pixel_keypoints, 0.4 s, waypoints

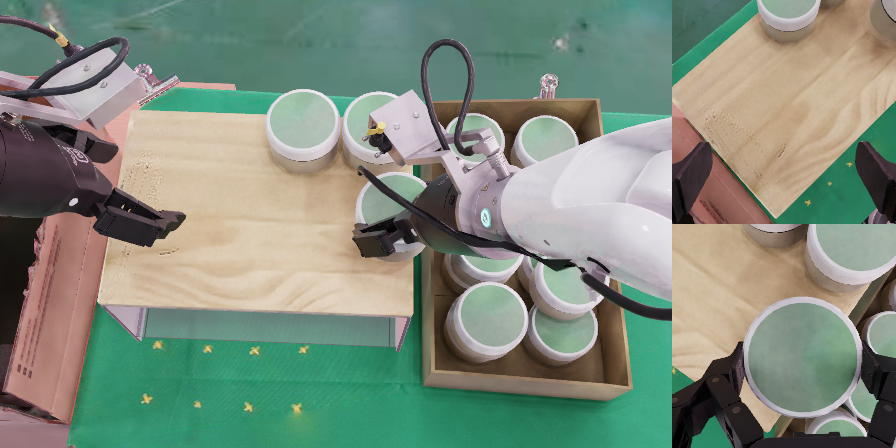R 63 -13 784, -26 -2 97, 84 -50 22, 83. L -182 -35 701, 33 4 94, 70 66 -28, 96. Camera 969, 0 -39 -92

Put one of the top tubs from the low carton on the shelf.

R580484515506517514572455511 L228428500
